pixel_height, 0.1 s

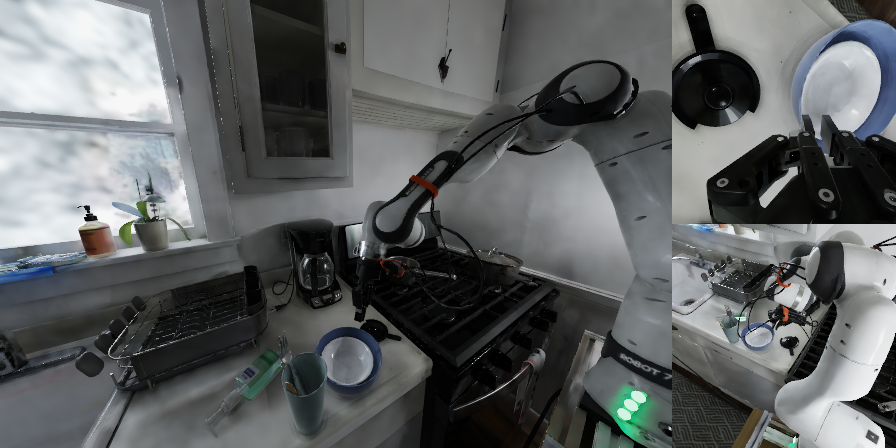R 59 391 480, -23 92 -33, -49 -40 -77, 15. Camera 495, -1 22 97, 100 3 0

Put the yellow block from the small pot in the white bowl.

R370301127507493495501
